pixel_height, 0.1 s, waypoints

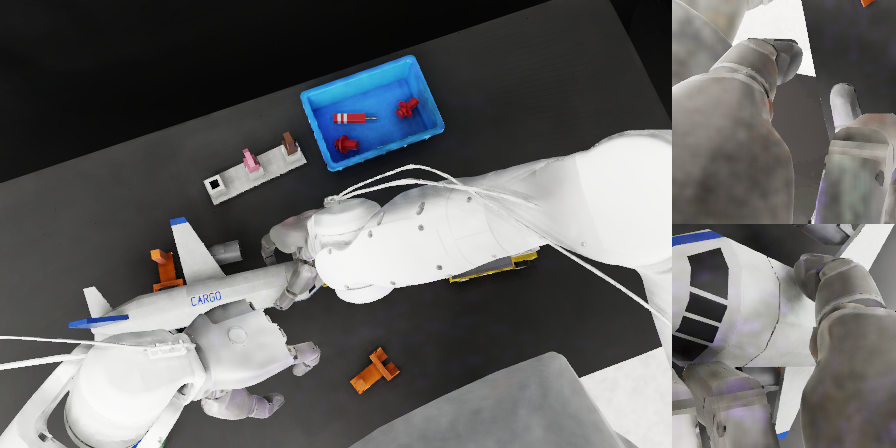R -77 907 100, -23 81 -54, 20 -50 -84, 54, tips -49 -67 199, -46 -134 198, -19 -80 96, 0 -82 92, 20 -87 81. L -56 748 -30, 22 93 -30, 58 12 80, 27, tips -43 82 195, -40 116 196, -17 78 100, 1 80 93, 21 83 84. Camera 998, 0 98 20, 100 0 0

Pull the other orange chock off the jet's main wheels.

R282284092500501500494t500500500l500500500 L234299190506461521503t500501500i500499500m500500500
